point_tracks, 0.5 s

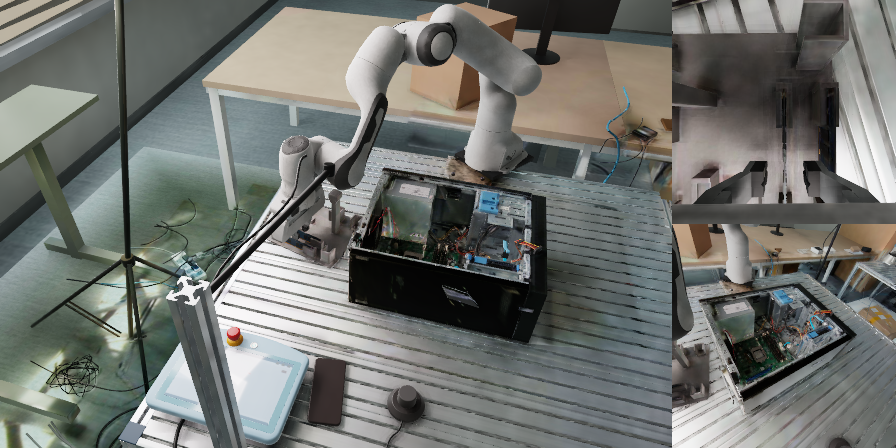R -99 21 1447, 0 76 64, -55 54 -64, 31. Camera 988, 0 -76 -65
0: (298.7, 197.2, 1.370)
1: (306.1, 226.5, 1.463)
2: (295.4, 236.5, 1.431)

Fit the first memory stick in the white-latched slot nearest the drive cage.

0: (299.1, 196.5, 1.369)
1: (303.3, 228.8, 1.453)
2: (299.1, 232.7, 1.440)
